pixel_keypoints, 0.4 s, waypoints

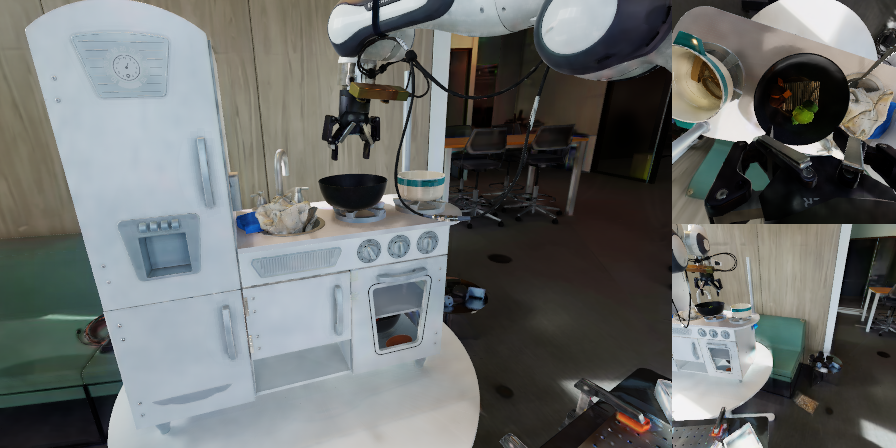R 36 -159 846, -5 94 35, -87 13 -48, 89. Camera 518, -3 -95 -31

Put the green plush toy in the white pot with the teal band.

R514330509529404509492407511
